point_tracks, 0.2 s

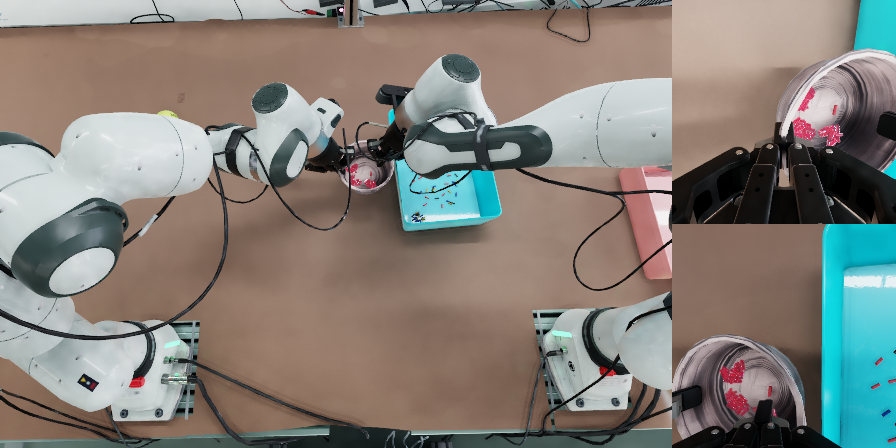R 110 -154 1026, -29 30 91, 95 3 30, 2. L 12 -135 1043, 37 25 90, 93 -19 -32, 6. Camera 1069, -2 -30 -96
0: (401.7, 137.8, 0.917)
1: (376.3, 161.3, 1.023)
2: (384.6, 162.0, 1.030)
10: (321.6, 150.7, 0.936)
11: (345.4, 168.8, 1.039)
12: (335.8, 171.2, 1.047)

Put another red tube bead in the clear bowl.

0: (396.7, 140.8, 0.925)
1: (371.0, 164.3, 1.028)
2: (378.5, 165.0, 1.035)
10: (321.6, 150.7, 0.936)
11: (344.4, 169.0, 1.040)
12: (336.9, 170.9, 1.047)
